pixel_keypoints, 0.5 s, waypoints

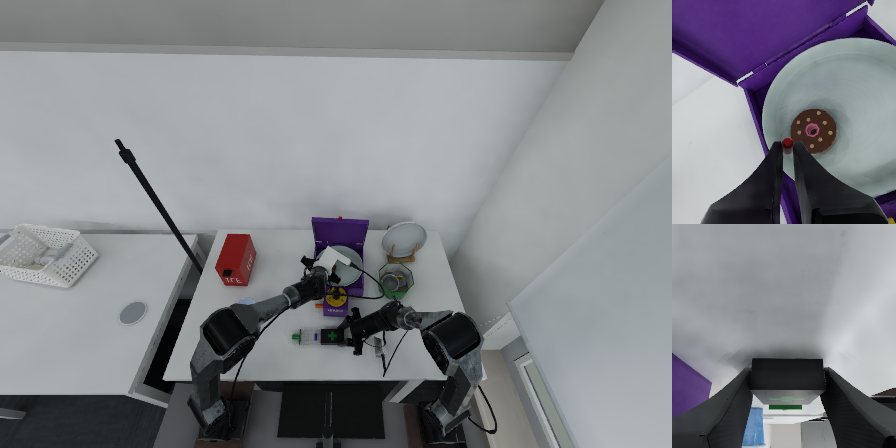R 19 371 893, -66 50 57, 0 75 -66, 46. L -46 144 951, 5 -10 99, 86 51 1, 7. Camera 934, 2 -66 -75

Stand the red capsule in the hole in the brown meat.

R532651500506653496506680504 L487568531495556525491555528
